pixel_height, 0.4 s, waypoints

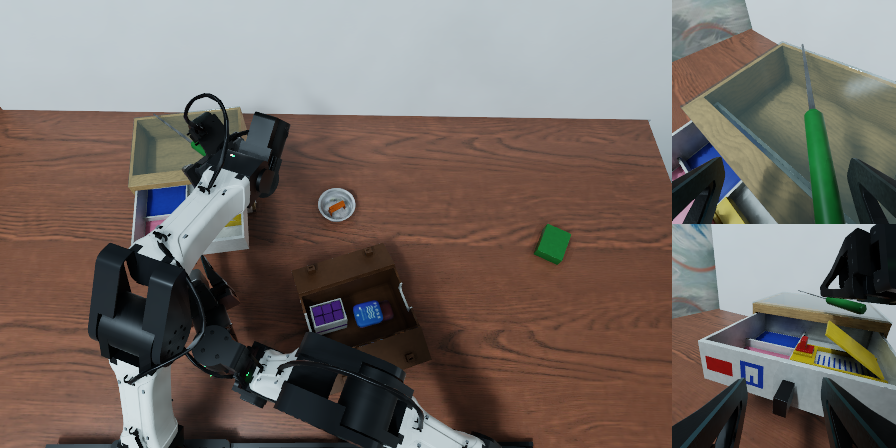R -259 731 289, -44 -4 90, 90 -8 44, 49. L -254 689 490, -71 46 53, 64 10 76, 77. Camera 879, -1 89 46, 100 1 0

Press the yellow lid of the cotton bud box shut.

R213268144489483477501 L196179215486520486501
